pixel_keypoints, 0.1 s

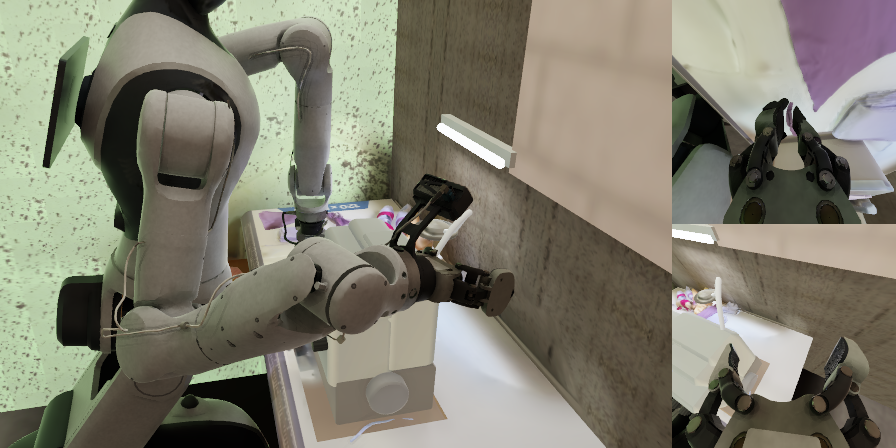R 187 65 735, 77 -1 64, 61 31 -73, 121. L -57 122 1392, 1 93 38, 100 -2 2, 6. Camera 713, 0 -91 -41

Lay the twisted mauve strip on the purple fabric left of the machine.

L476503509481567509474567509
